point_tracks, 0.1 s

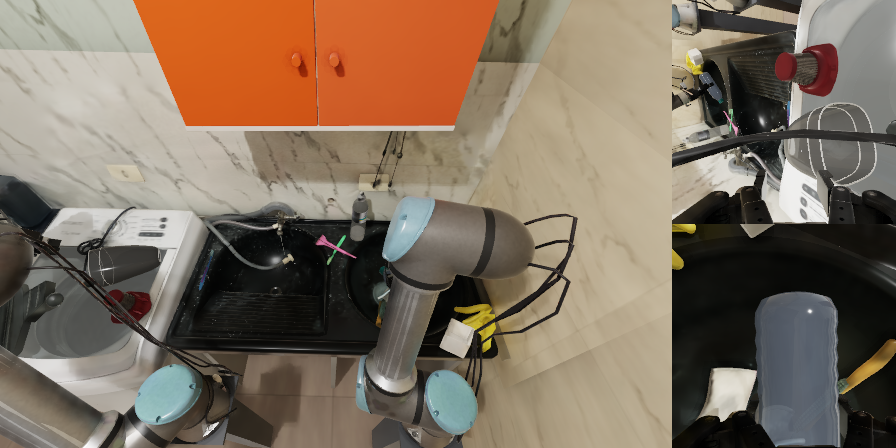R 257 253 1067, 9 85 52, -90 29 -33, 66. L -844 70 827, 73 23 64, -66 48 58, 50. Camera 971, 2 -67 -75
0: (403.6, 265.4, 1.004)
1: (411.3, 285.2, 1.081)
2: (393.1, 293.4, 1.053)
10: (-5.6, 239.5, 0.750)
11: (54.7, 252.0, 0.848)
12: (56.2, 242.1, 0.807)

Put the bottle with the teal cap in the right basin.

0: (410.8, 280.0, 1.056)
1: (414.0, 301.5, 1.119)
2: (403.6, 304.1, 1.110)
